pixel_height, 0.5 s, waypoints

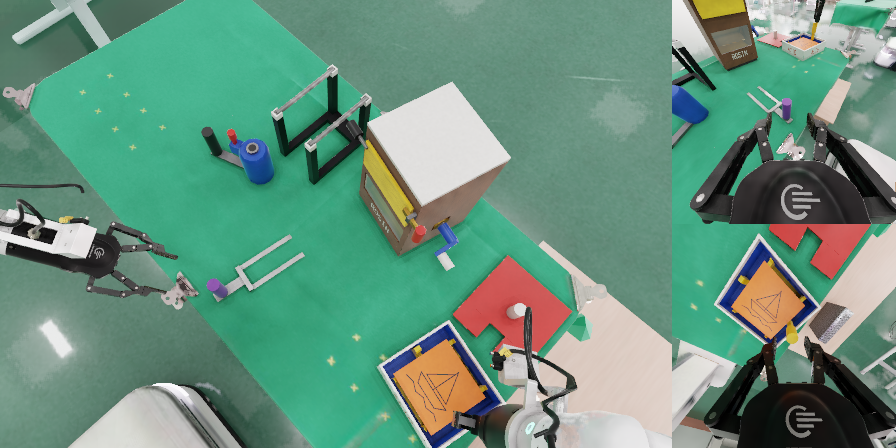R 222 772 -54, 1 100 1, 97 0 -24, 48. L -299 774 189, 85 50 -16, -19 1 -98, 60. Camera 895, 0 94 34, 100 0 0

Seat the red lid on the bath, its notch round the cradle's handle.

R485397136518529486502 L167274121500500500501
